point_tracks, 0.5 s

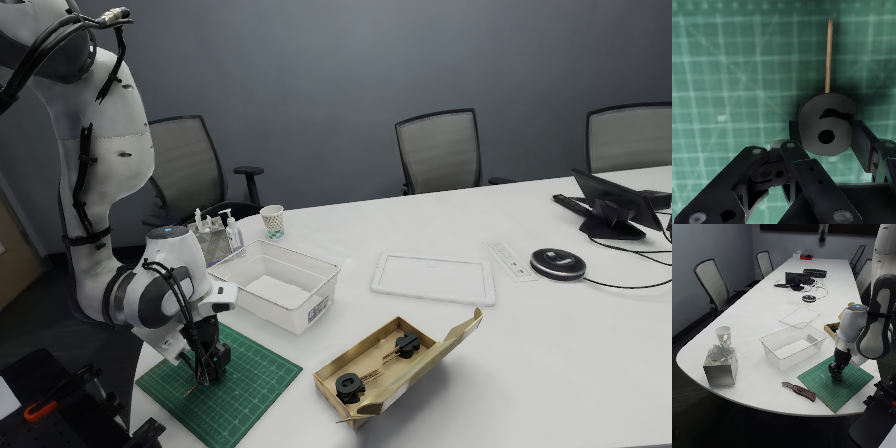R -270 317 763, 7 89 45, -81 -21 54, 42. Camera 631, -9 -88 -46
0: (200.8, 326.2, 0.709)
1: (223.1, 373.4, 0.746)
2: (205.7, 361.1, 0.780)

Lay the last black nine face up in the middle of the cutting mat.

0: (208.2, 324.0, 0.724)
1: (225.3, 366.1, 0.772)
2: (218.9, 361.9, 0.785)
